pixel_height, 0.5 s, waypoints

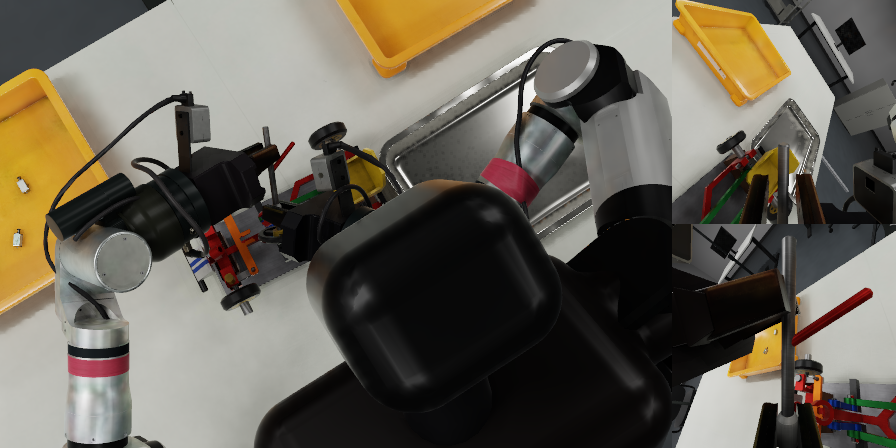R -76 1059 209, -83 41 38, 55 70 45, 13. L -92 1018 275, 70 40 58, 65 -71 -29, 19. Camera 1285, 0 98 18, 100 0 0

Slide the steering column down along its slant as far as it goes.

R277213226500500500487 L268153263500500501499
